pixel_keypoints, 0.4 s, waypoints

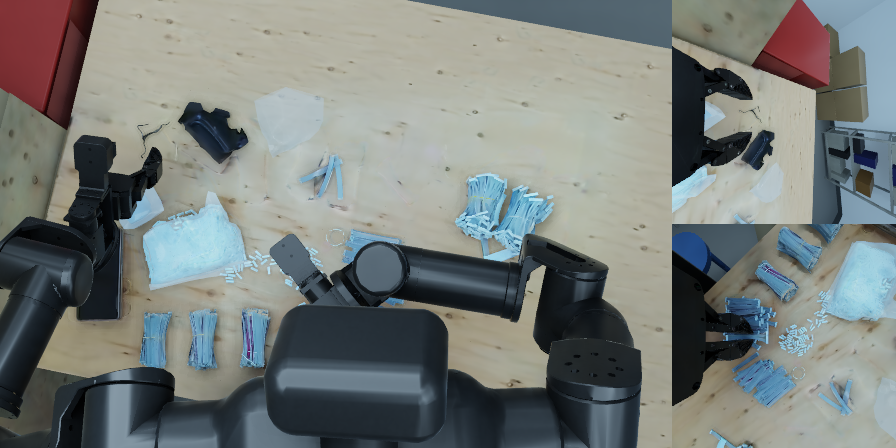R -6 153 1421, 1 15 99, 79 -61 9, 10. L -345 -121 1420, 10 -57 81, 99 13 -3, 63. Camera 1496, 0 -16 -99

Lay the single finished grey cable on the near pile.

R485676516482684514491672514 L275451500323399500273389500
